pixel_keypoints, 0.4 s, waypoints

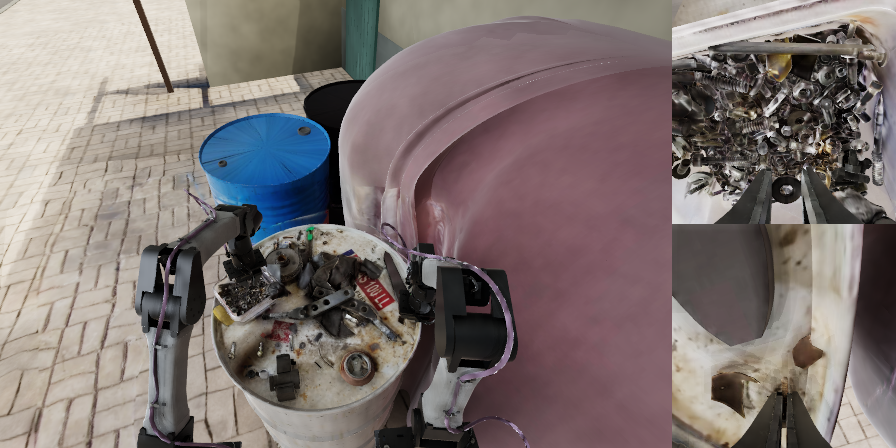R 210 254 879, 1 65 76, 99 10 -9, 2. L -241 169 916, 0 76 65, 86 -33 39, 15. Camera 834, -2 -70 -72

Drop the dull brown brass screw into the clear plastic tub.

R586608500575639500579641500 L400557407416597421406602427
